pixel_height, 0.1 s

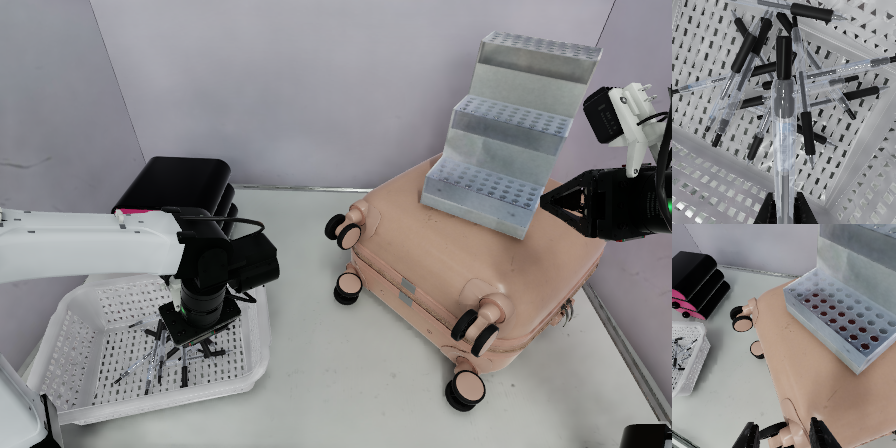R 265 273 364, -40 55 73, 91 17 37, 27. L -215 566 375, -29 94 18, 77 11 63, 8. Camera 685, 1 65 76, 100 -2 0

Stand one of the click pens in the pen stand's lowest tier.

R522195416491495513499 L196324149500500501492
